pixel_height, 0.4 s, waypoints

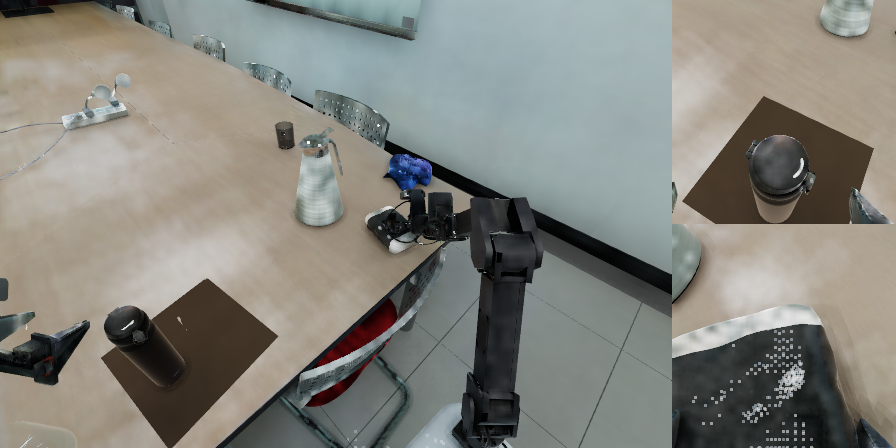R 185 659 700, -46 55 69, 89 31 34, 86. L -385 385 212, 16 51 84, 98 -2 -17, 86. Camera 696, 0 69 73, 100 0 0

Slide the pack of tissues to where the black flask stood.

R396224034498500500501 L052324310500500500501
